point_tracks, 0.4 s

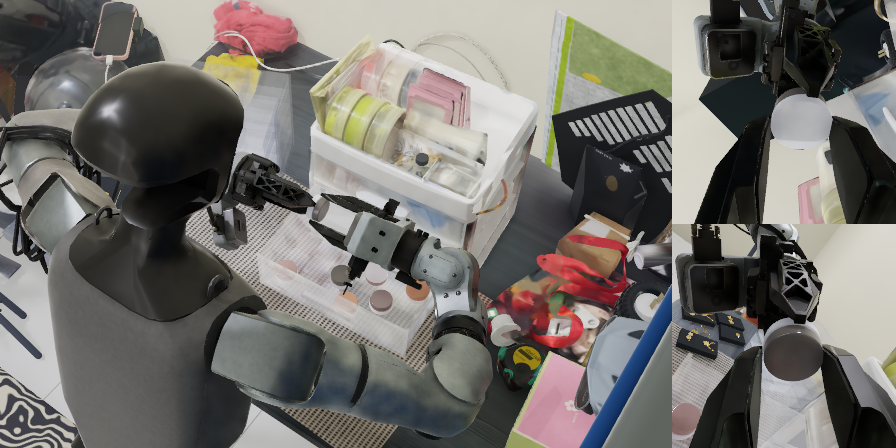R -14 -15 1088, -86 -41 32, 41 -91 -4, 29. L -30 -24 1090, 88 35 -30, 25 18 95, 29. Camera 1093, 0 -60 -80
0: (412.1, 252.8, 1.050)
1: (315.7, 229.7, 1.089)
2: (332.4, 193.1, 1.087)
10: (227.0, 171.0, 1.127)
11: (316.8, 208.3, 1.114)
12: (305.5, 200.3, 1.067)

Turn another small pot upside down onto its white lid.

0: (412.2, 251.9, 1.048)
1: (317.5, 224.7, 1.087)
2: (330.5, 196.2, 1.085)
10: (226.9, 171.0, 1.126)
11: (318.4, 209.5, 1.120)
12: (303.4, 198.9, 1.059)
